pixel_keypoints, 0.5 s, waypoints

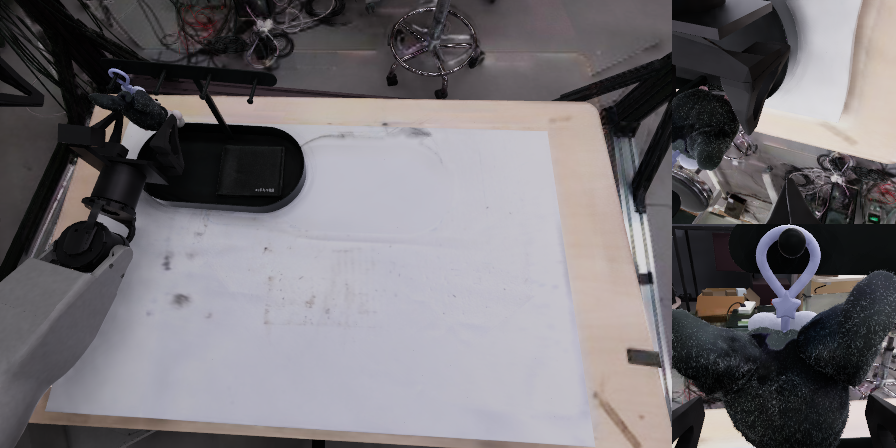R -297 -162 539, 14 -94 32, 99 12 -8, 88. L -410 -171 469, 41 11 91, -91 5 40, 0. Camera 555, -3 -33 -94

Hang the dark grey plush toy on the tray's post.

R279469485272356487340368486 L102237500195314500204310500
